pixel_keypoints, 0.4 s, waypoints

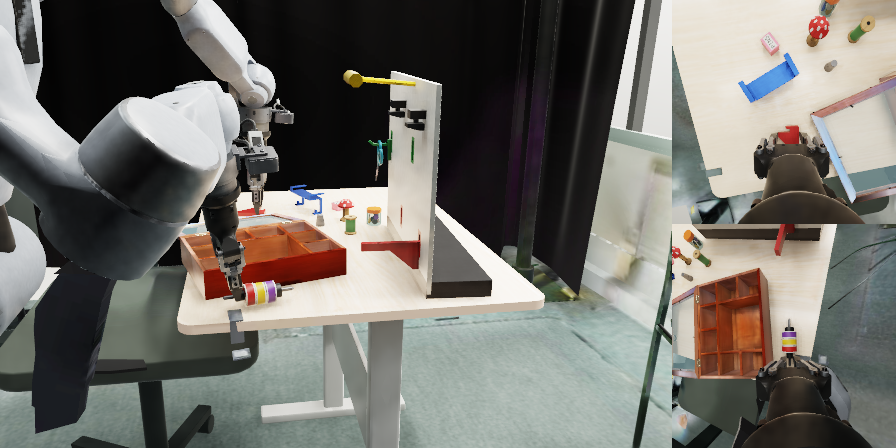R -158 109 925, 7 85 52, 35 47 -81, 16. L -191 -39 1440, 0 97 25, 2 25 -97, 50. Camera 406, 0 -95 -30

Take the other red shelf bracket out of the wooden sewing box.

R388507500400597493402608507 L420396498420474492424464501
